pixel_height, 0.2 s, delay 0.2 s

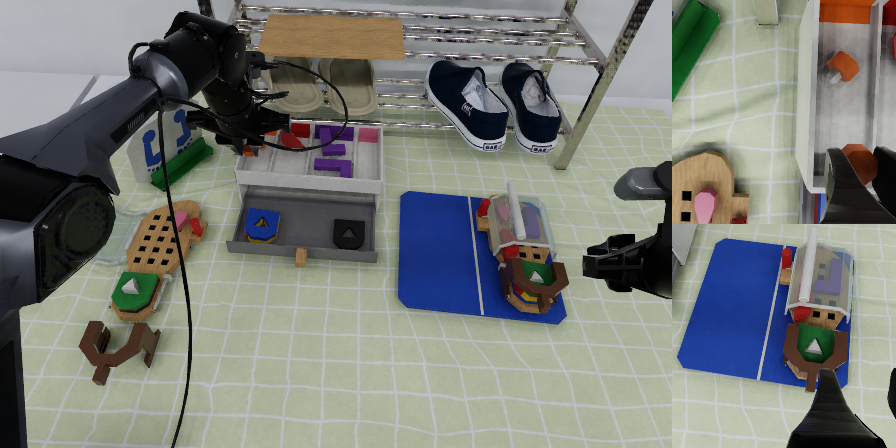R 309 375 275, -2 76 65, 100 0 4, 31. L -128 448 531, 2 94 35, 100 -1 -3, 19. Camera 579, 2 77 64, 100 -2 0

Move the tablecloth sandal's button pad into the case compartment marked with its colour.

R614255205500500500501 L254147130501504501481
